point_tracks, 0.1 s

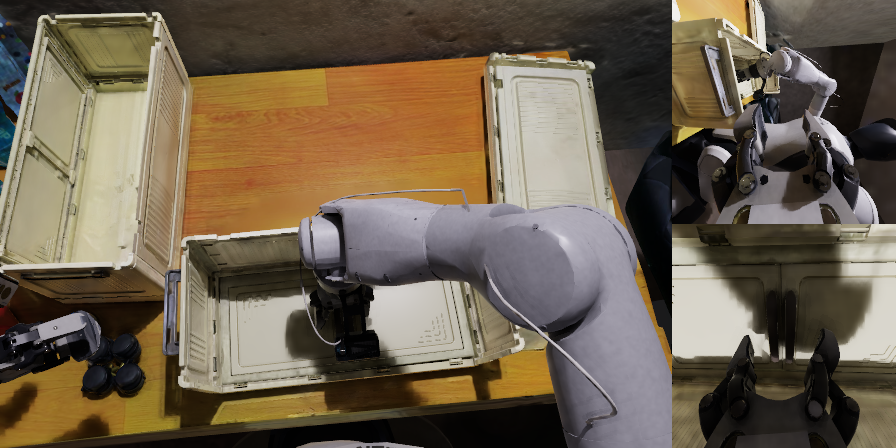R 13 163 890, 4 58 81, -99 11 -3, 67. L -304 123 601, 89 -37 27, 13 -37 -92, 50. Camera 938, 0 -35 -94
0: (340.9, 281.9, 0.793)
1: (367.0, 311.7, 0.891)
2: (319.1, 317.2, 0.889)
10: (-20.9, 370.3, 0.568)
11: (75.6, 319.9, 0.569)
12: (95.2, 330.2, 0.633)

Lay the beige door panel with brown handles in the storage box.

0: (340.7, 280.2, 0.770)
1: (368.0, 310.9, 0.869)
2: (318.6, 316.8, 0.867)
10: (-20.9, 370.3, 0.568)
11: (75.7, 320.0, 0.569)
12: (95.2, 330.3, 0.633)
